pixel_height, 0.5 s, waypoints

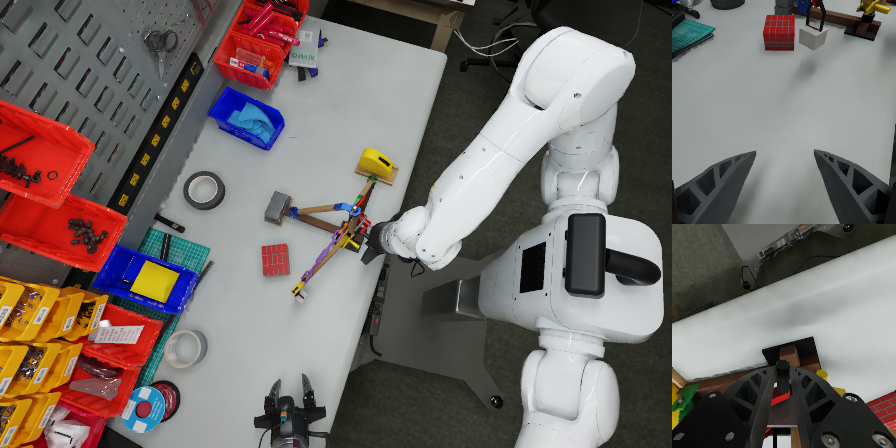R 93 895 208, -26 94 22, -64 0 -77, 10. L -101 897 -129, -11 74 66, 99 2 15, 50. Camera 966, 0 96 27, 100 0 0

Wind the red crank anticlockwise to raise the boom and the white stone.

R367245071501535500490 L291380069500500500501
